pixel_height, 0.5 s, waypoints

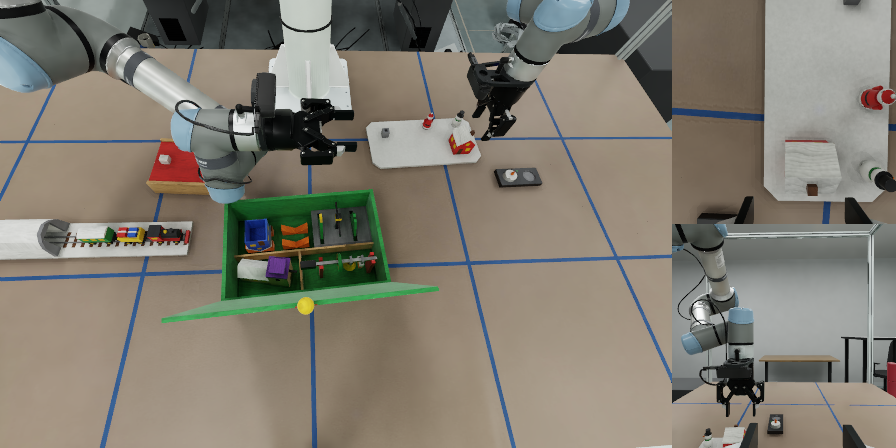R 54 437 397, 100 0 5, 5 0 -100, 74. L 420 598 569, 0 100 0, -12 0 99, 76. Camera 707, 4 91 42, 100 -5 0

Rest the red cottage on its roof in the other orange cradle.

R353131270500500500499 L474123108500500500501
